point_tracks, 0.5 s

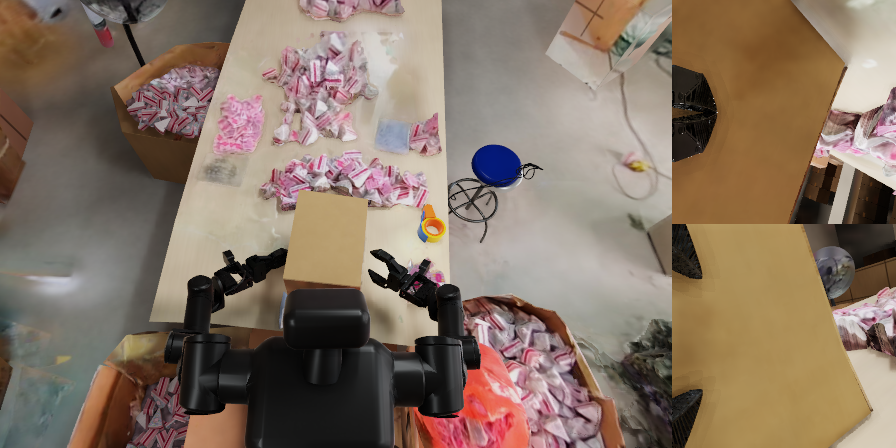R 104 127 1461, -77 -44 46, -2 74 67, 95. L -169 107 1466, 77 -35 54, 6 -80 -60, 0. Camera 1546, 1 -46 -89
0: (392.4, 275.2, 1.406)
1: (365.7, 247.8, 1.423)
2: (363.7, 269.4, 1.500)
10: (260.9, 266.7, 1.401)
11: (289.5, 251.3, 1.460)
12: (289.5, 255.5, 1.472)

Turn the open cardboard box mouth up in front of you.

0: (386.9, 274.7, 1.405)
1: (360.1, 247.6, 1.421)
2: (358.2, 269.2, 1.498)
10: (266.3, 268.1, 1.399)
11: (295.0, 252.9, 1.457)
12: (295.0, 257.0, 1.468)
